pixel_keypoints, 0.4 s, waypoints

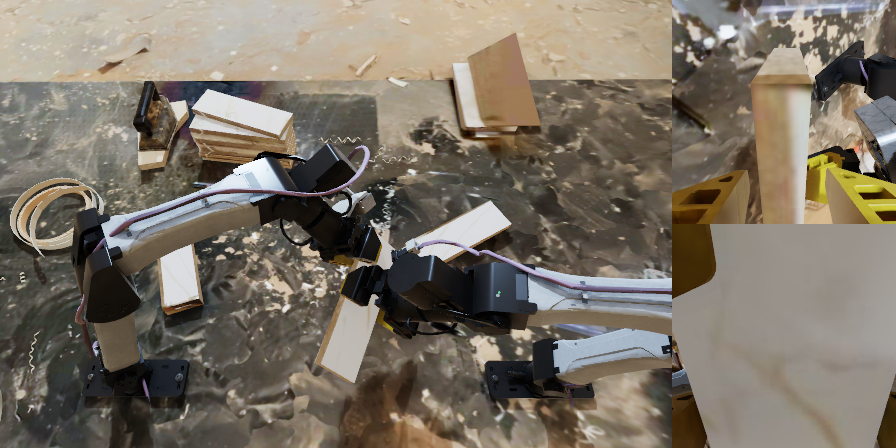R 46 136 692, -67 15 73, 66 58 48, 79. L 49 63 714, 64 58 51, 69 -13 -71, 40. Camera 859, -1 -52 -85

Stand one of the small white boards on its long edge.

R583617500511599505542635496 L485499508532556527525558487
